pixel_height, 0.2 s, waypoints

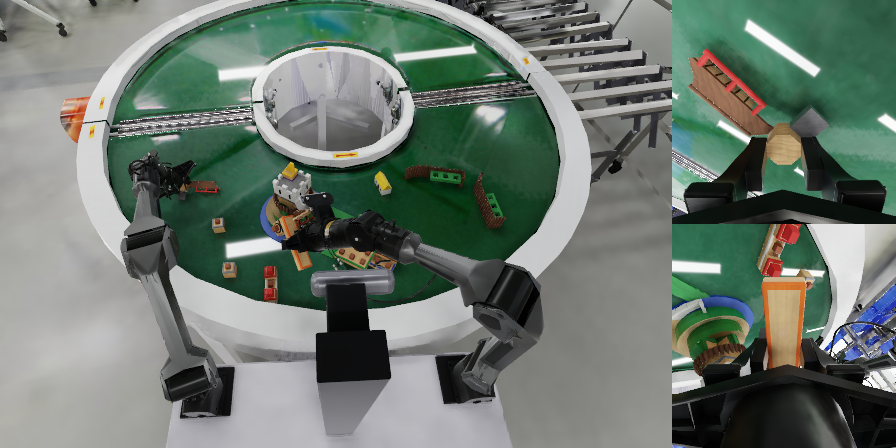R -78 717 448, -65 69 32, -73 -45 -51, 31. L -460 878 743, 0 87 50, -74 34 -59, 29. Camera 920, 1 82 57, 100 -1 0

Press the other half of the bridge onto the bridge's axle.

R297241203501499500469 L177177092499501500471
